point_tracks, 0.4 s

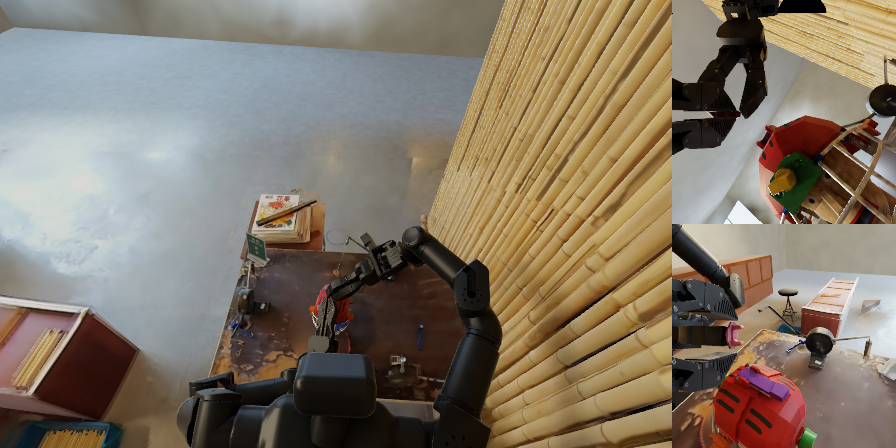R -10 239 1084, -80 55 25, 53 43 73, 43. L -21 257 1081, 14 -89 43, -84 13 53, 7. Camera 1261, 2 -66 -75
0: (362.0, 276.7, 1.054)
1: (327.9, 292.3, 1.060)
2: (337.9, 297.4, 1.107)
10: (324.2, 337.5, 1.028)
11: (326.6, 300.3, 1.088)
12: (333.3, 300.3, 1.073)

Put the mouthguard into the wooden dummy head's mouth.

0: (364.0, 275.4, 1.052)
1: (329.7, 290.9, 1.059)
2: (339.8, 296.2, 1.105)
10: (324.2, 337.5, 1.029)
11: (327.4, 300.3, 1.086)
12: (332.3, 300.3, 1.076)
